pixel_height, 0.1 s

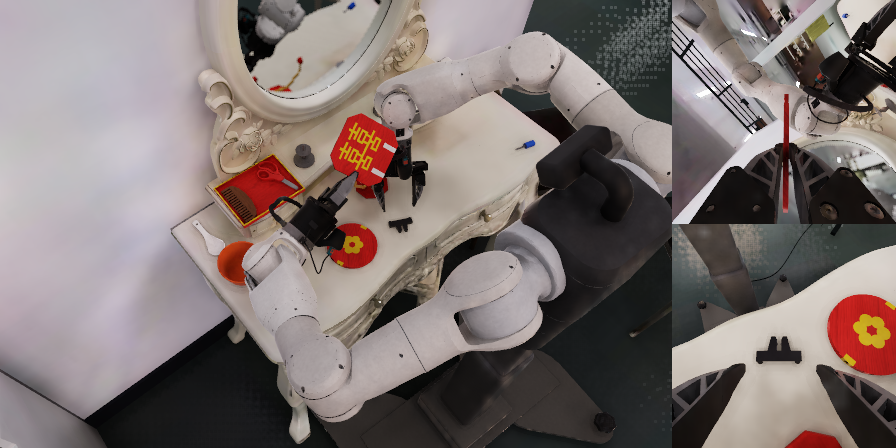R 152 1162 779, 11 87 -48, -98 0 -22, 73. L 29 941 696, 66 -26 71, -27 80 54, 5. Camera 1357, 0 85 52, 100 0 0

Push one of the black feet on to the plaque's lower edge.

R399204192500500500501 L351176416500500500495
